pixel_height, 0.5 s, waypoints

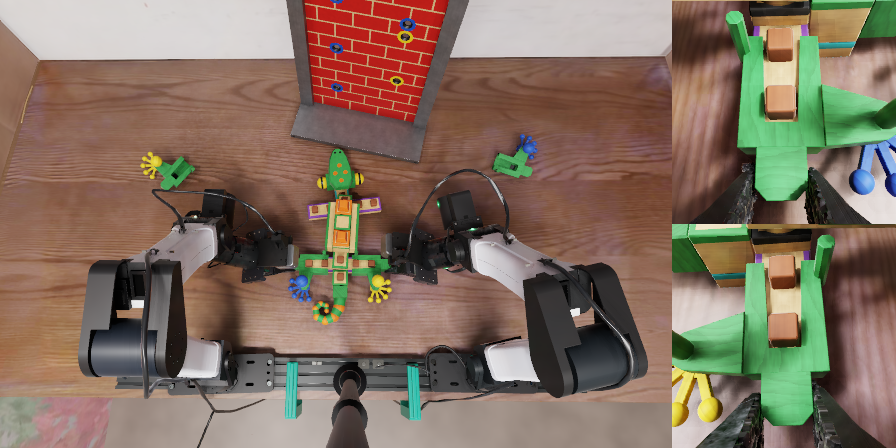R 104 840 212, -71 71 0, 1 0 100, 22. L -106 841 215, 70 71 0, -4 4 -100, 21. Camera 873, -1 94 34, 100 1 0

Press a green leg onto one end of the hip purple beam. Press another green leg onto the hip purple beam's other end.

R393264031501500498489 L288263029500498501489
